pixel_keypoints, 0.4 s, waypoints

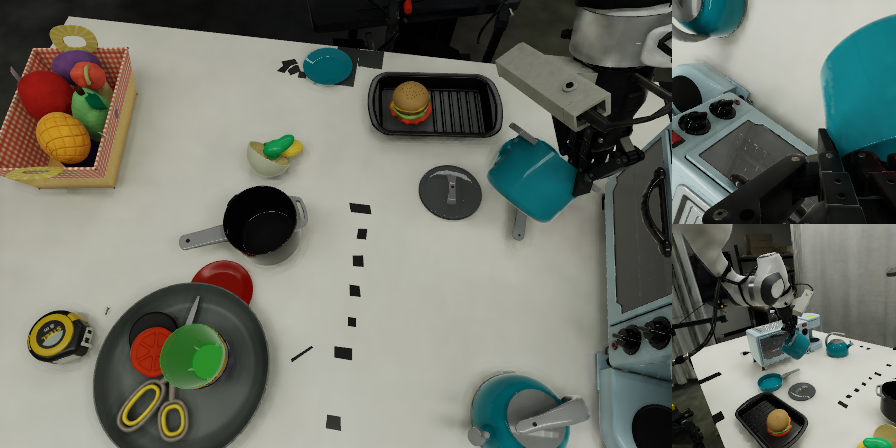R 308 -51 547, 16 72 68, -23 -64 73, 7. Camera 676, 0 -43 -90

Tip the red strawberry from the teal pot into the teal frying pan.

R766261601734400575724391564
